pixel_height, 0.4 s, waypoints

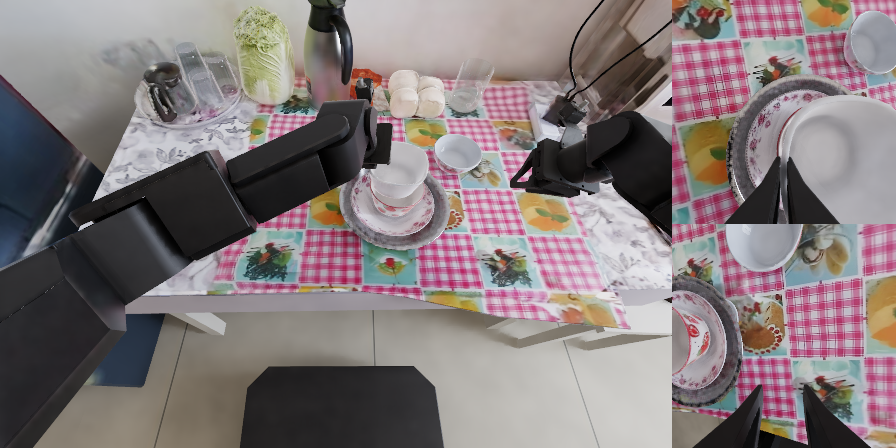R 340 428 329, -21 93 31, 96 26 -12, 30. L 68 433 391, 30 87 40, 95 -23 -22, 4. Base. Camera 591, 1 87 50, 100 -1 0

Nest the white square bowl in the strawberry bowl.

R523184163500500500501 L372164150501502499496
